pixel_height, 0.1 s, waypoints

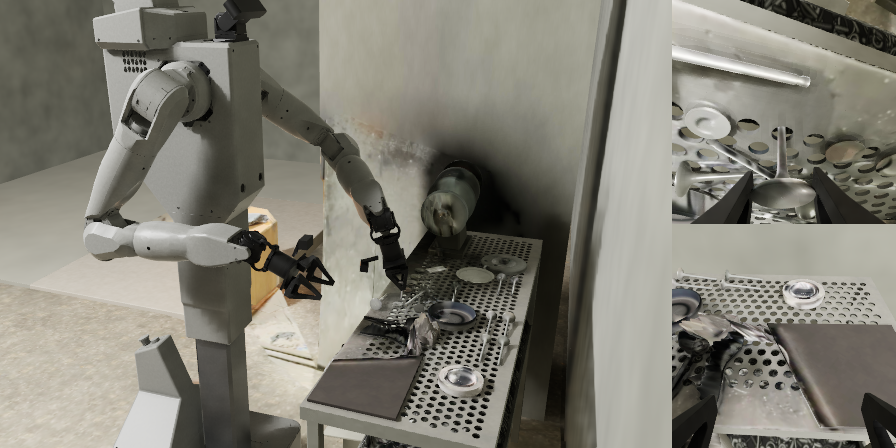R -30 677 1393, 87 39 -30, -32 0 -95, 89. L 194 803 1681, 30 95 -1, 6 0 100, 36. Base. Head 0 52. Camera 849, 0 34 94, 100 0 0

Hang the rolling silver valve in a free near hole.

R324289172500500500500 L400288033501501501495 B500500500
